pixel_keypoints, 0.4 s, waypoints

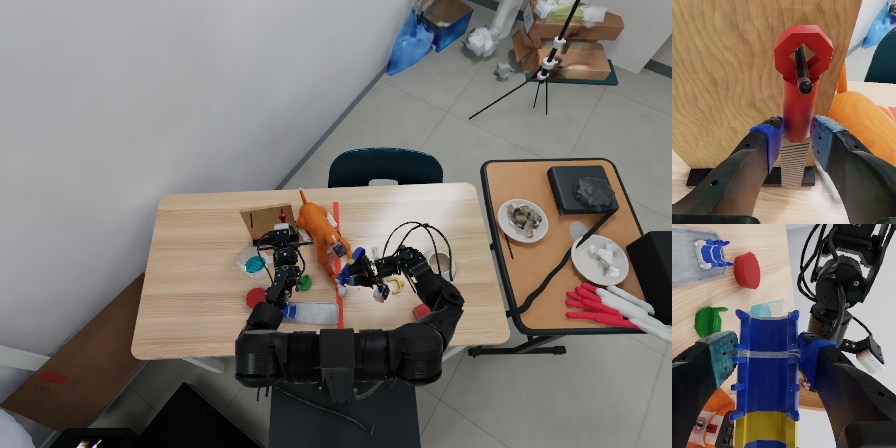R 26 161 1164, -95 29 15, -29 -55 -78, 38. L -165 4 1264, -12 -73 67, 99 -12 5, 17. Camera 1276, -1 -46 -89

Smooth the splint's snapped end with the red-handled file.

R547565500509583488508579513 L451556489453511489446512489
